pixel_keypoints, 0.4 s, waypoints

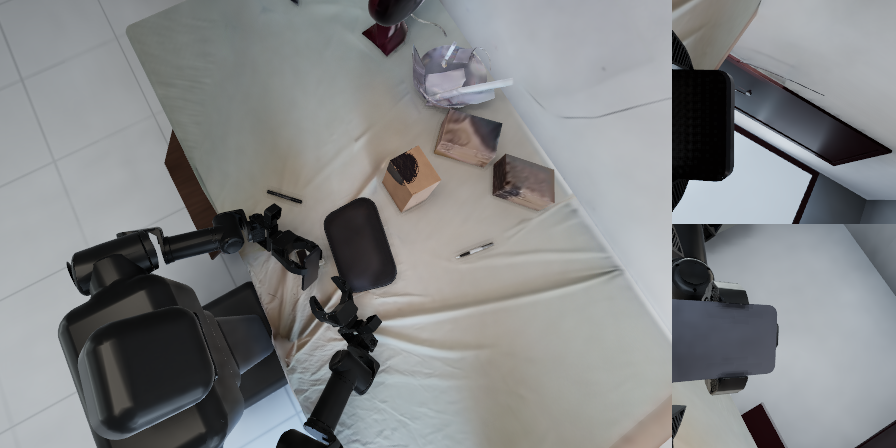R -49 179 1063, -58 -81 -8, 61 -50 61, 94. L -65 121 1045, 80 47 -36, -58 51 -63, 69. Camera 1263, 0 -23 -97

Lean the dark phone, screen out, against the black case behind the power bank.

R514660489478633486504594492 L446528499473567515485542506
